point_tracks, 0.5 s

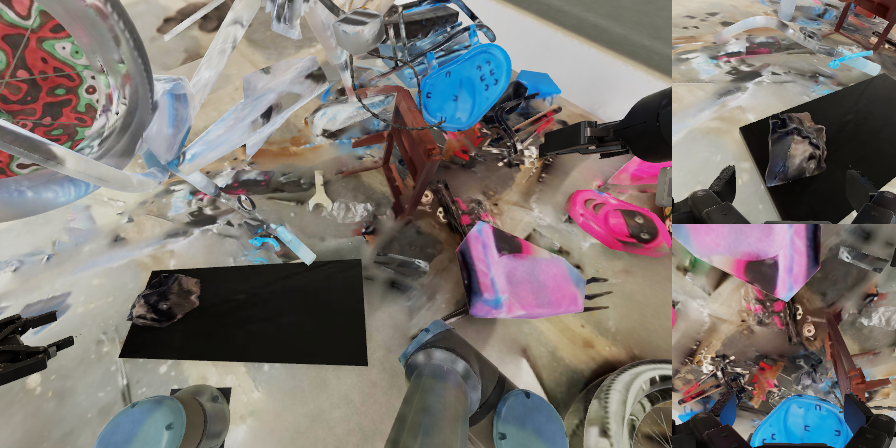R 352 -109 433, 1 -4 100, -100 1 1, 88. L -550 210 588, 54 -18 82, 81 38 -45, 88. Camera 759, 0 -47 -88
0: (660.2, 127.3, 0.313)
1: (607.4, 150.7, 0.433)
2: (535.0, 151.5, 0.434)
10: (-28.0, 361.5, 0.489)
11: (75.7, 342.3, 0.564)
12: (54.9, 313.8, 0.612)

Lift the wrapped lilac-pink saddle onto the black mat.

10: (-32.9, 362.3, 0.486)
11: (72.2, 343.3, 0.560)
12: (51.8, 314.7, 0.609)
